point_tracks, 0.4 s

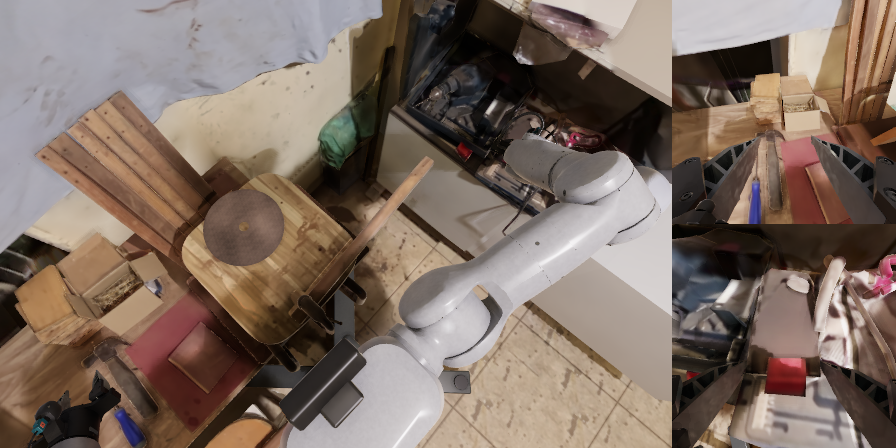R 500 -196 1084, 29 -20 94, 86 47 -17, 82. L -470 304 721, -45 -35 82, 81 -55 21, 58. Camera 1038, 0 -33 -94
0: (520.1, 155.7, 0.971)
1: (496.6, 146.3, 1.092)
2: (530.7, 162.4, 1.075)
10: (78.4, 437.7, 0.622)
11: (104.3, 373.0, 0.729)
12: (64.8, 399.9, 0.712)

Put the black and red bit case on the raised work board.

0: (518.6, 156.0, 0.985)
1: (501.9, 149.9, 1.103)
2: (522.4, 159.5, 1.092)
10: (99.0, 430.7, 0.712)
11: (119.3, 377.7, 0.824)
12: (86.9, 404.1, 0.807)
